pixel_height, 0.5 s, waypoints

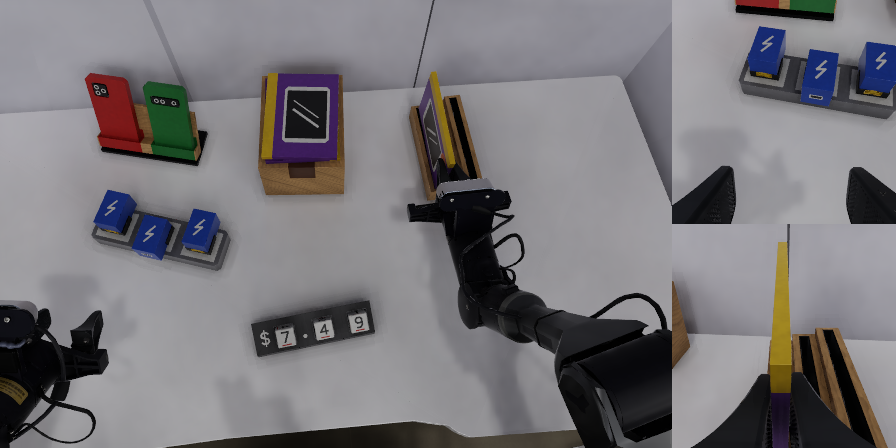R 164 698 370, -13 17 98, 99 0 13, 8. L -321 633 128, 2 70 71, 100 1 -3, 57. Camera 799, 0 93 37, 100 0 0

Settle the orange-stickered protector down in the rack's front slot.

R444167087489500498492 L069321165500500500501
